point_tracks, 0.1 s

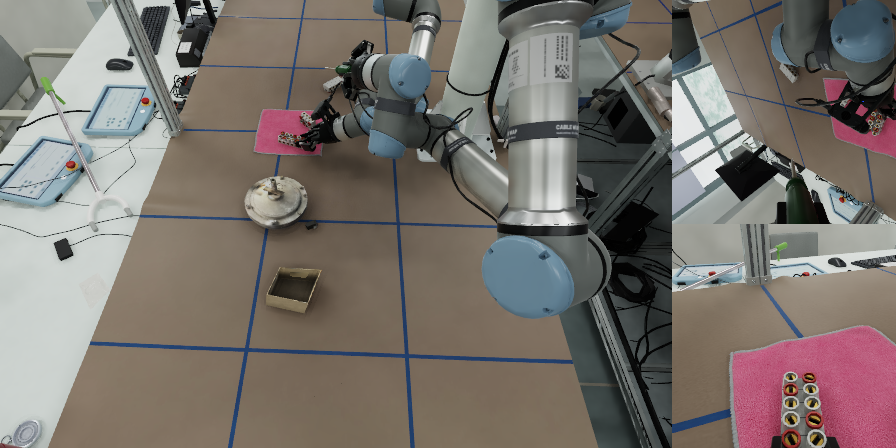R -121 -291 1409, -77 8 64, 37 -75 54, 36. L 25 -382 1003, -37 -36 86, -32 91 25, 23. Camera 1002, 0 -58 -81
0: (327.2, 133.0, 1.332)
1: (297.8, 145.8, 1.394)
2: (304.6, 135.5, 1.424)
10: (366.9, 72.0, 0.900)
11: (343.2, 78.8, 1.008)
12: (348.9, 61.3, 0.998)

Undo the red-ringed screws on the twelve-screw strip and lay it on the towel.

0: (327.2, 133.5, 1.333)
1: (300.1, 142.9, 1.404)
2: (302.5, 139.2, 1.415)
10: (366.9, 72.0, 0.900)
11: (344.7, 74.1, 1.005)
12: (347.4, 66.0, 1.000)
